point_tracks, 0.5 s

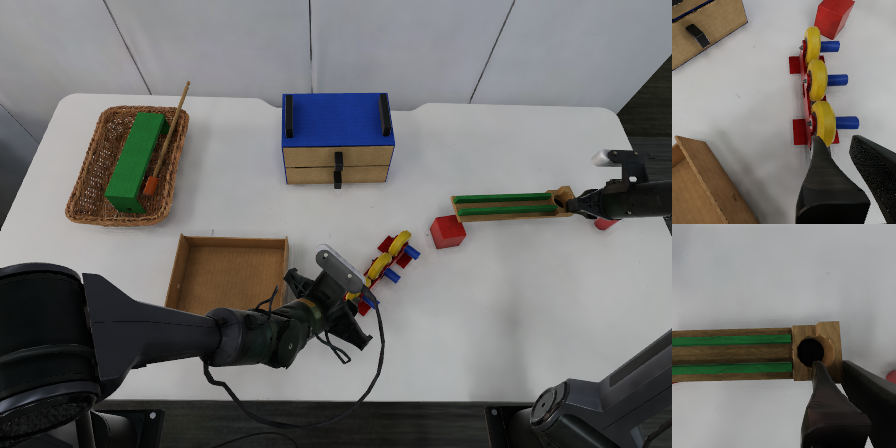R 483 -37 789, -24 3 97, 97 -3 24, 19. L 16 123 671, 43 -7 90, 74 60 -31, 29. Camera 733, 3 -47 -88
0: (636.4, 200.3, 0.673)
1: (569.5, 205.6, 0.785)
2: (585.4, 205.2, 0.794)
10: (311.0, 316.1, 0.563)
11: (356.5, 305.9, 0.663)
12: (335.0, 287.2, 0.678)

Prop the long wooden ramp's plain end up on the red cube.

0: (635.8, 206.7, 0.671)
1: (570.1, 211.7, 0.782)
2: (577.9, 211.4, 0.788)
10: (311.1, 316.0, 0.563)
11: (356.6, 305.8, 0.663)
12: (335.1, 287.1, 0.678)
